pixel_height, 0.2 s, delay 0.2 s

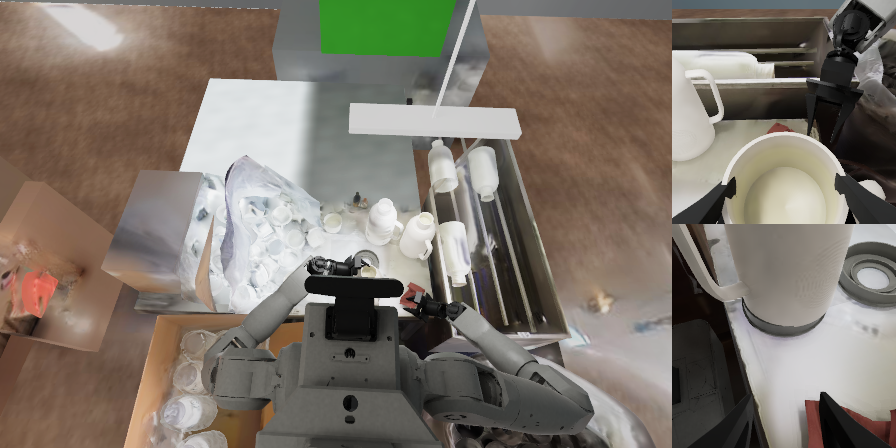R 294 1404 377, -76 57 31, 38 0 92, 41. L 125 1233 448, 94 35 -1, -2 0 -100, 55. Camera 1521, 0 88 47, 100 0 0

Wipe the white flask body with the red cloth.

R407304117500500500502 L369276277499500500460
